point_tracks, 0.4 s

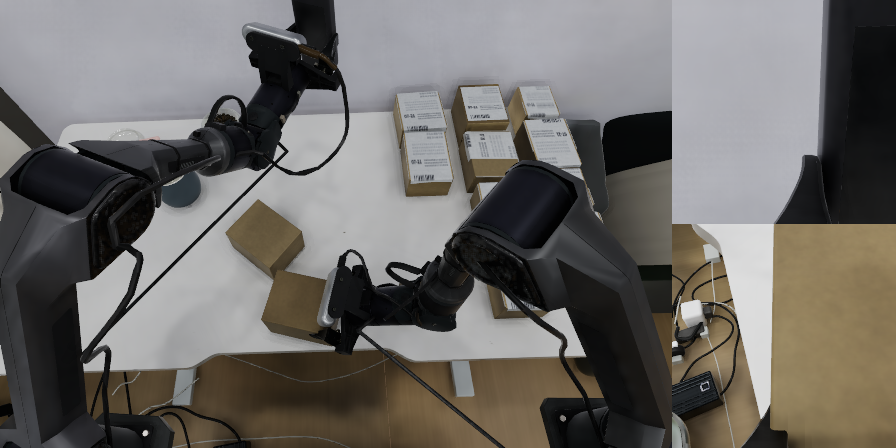R -26 148 711, -72 18 66, 21 -86 47, 77. L -34 -292 647, 40 -84 36, 91 34 -21, 62. Camera 770, -3 -48 -88
0: (376.2, 306.3, 0.632)
1: (314.5, 337.6, 0.689)
2: (327.4, 283.9, 0.734)
10: (279.5, 92.8, 0.603)
11: (338.0, 43.7, 0.638)
12: (290.7, 30.8, 0.656)

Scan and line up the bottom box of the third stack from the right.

0: (377.0, 285.4, 0.583)
1: (328.7, 324.5, 0.659)
2: (331.6, 275.3, 0.692)
10: (279.5, 92.8, 0.604)
11: (332.8, 42.2, 0.640)
12: (295.5, 32.1, 0.654)
